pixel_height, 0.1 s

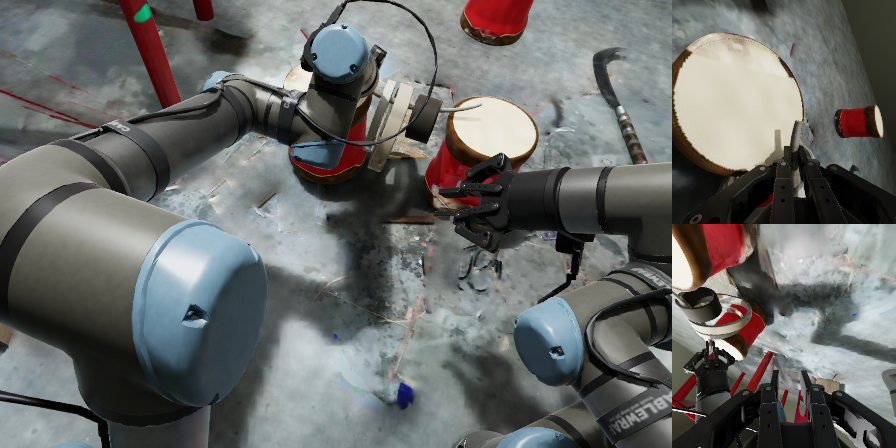R 190 523 359, -60 69 40, -23 33 -91, 31. L 88 595 696, 20 71 67, 53 -66 54, 13. Camera 847, 4 85 52, 100 -5 0

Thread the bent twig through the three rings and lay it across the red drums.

R447205324500500500499 L365086246500500502487
